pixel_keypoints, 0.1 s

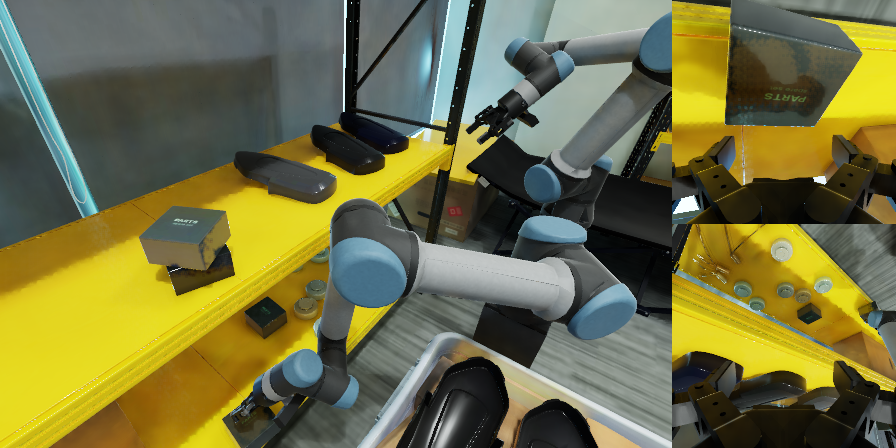R 428 -272 1067, -71 60 36, 4 55 -83, 85. L -235 470 908, -59 57 57, -48 33 -82, 85. Camera 1231, 0 -83 -55

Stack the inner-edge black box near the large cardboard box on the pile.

R671327500631360503645379496 L459742528412775502441750513
